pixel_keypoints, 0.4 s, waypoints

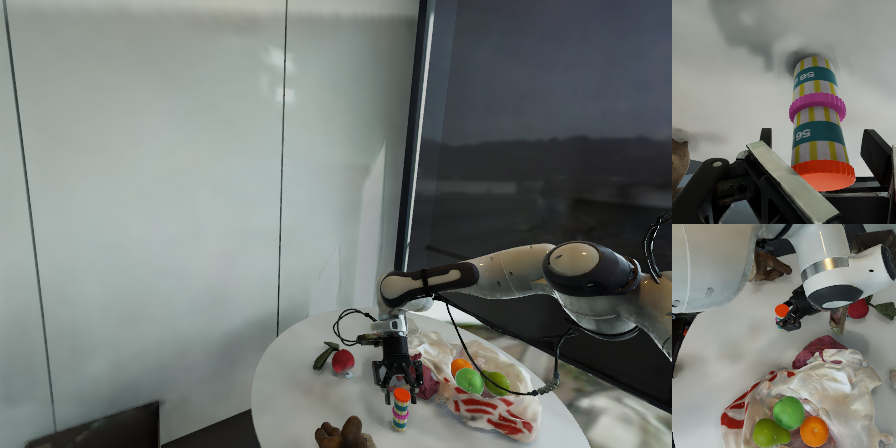R 175 479 720, 1 88 -47, 99 6 14, 69. Camera 639, 7 -99 -14

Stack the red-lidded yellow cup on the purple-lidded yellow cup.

R559644517546713516583712520
